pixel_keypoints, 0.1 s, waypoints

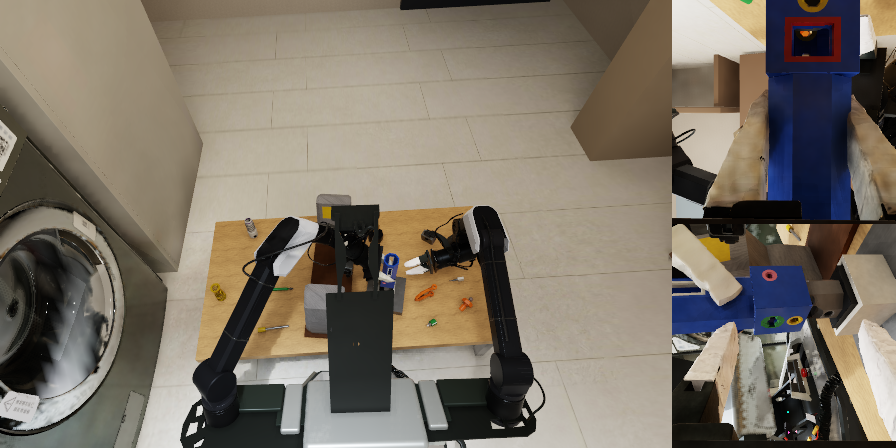R 229 137 1172, -95 29 11, 23 42 88, 71. L 158 143 1124, 73 49 48, 19 -82 54, 42. Camera 1439, -3 -56 -83

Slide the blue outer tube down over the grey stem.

R611550501572558501574572500 L525548507553570498552579518
